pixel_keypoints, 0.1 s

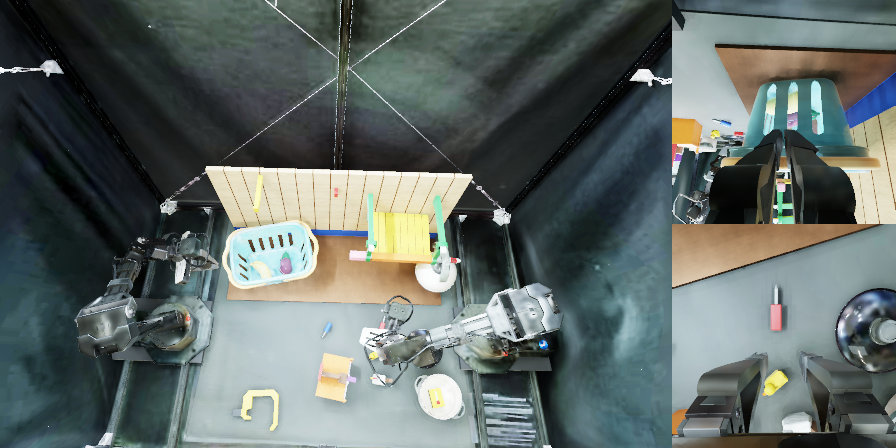R 142 339 1127, 6 13 99, 95 28 -9, 30. L -368 125 1171, 74 28 61, -3 -90 44, 0. Camera 1228, 2 -44 -90

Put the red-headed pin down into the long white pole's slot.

R547667565539655558551661559 L341548500380557500379566500
